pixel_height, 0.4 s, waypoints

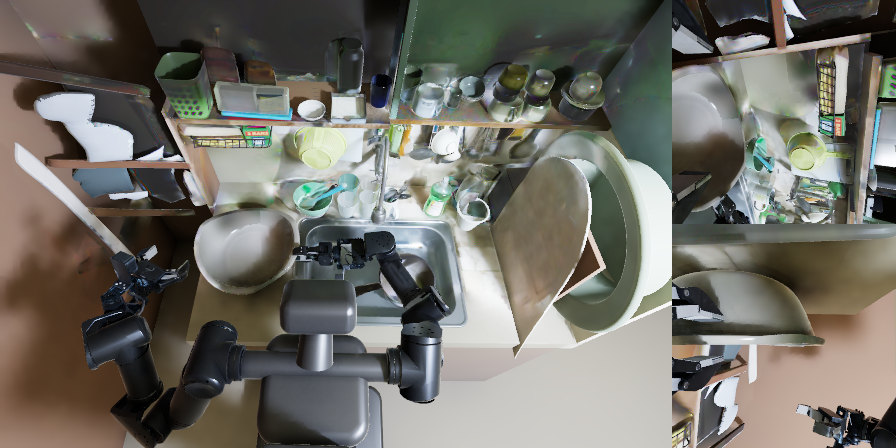R -112 1135 583, -100 8 2, -8 -100 -4, 36. L -440 935 482, 40 26 88, 91 -1 -41, 107. Camera 1369, 2 85 53, 100 -2 0

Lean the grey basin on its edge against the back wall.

R296254233500500499464 L176253434500500500500
